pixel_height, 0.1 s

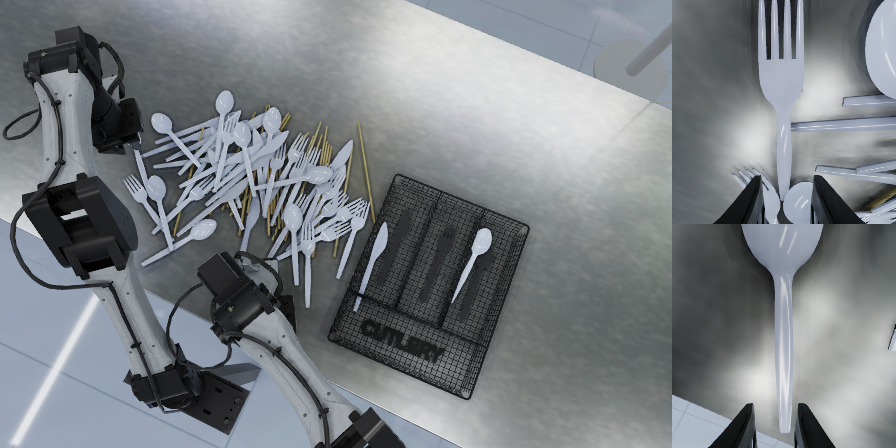R -116 960 51, 0 100 0, 99 0 12, 22. L -379 942 367, 3 99 -11, 95 0 33, 25. Camera 1002, 0 97 23, 100 0 0

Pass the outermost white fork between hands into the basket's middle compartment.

R272324027499500499501 L129146060500500500499
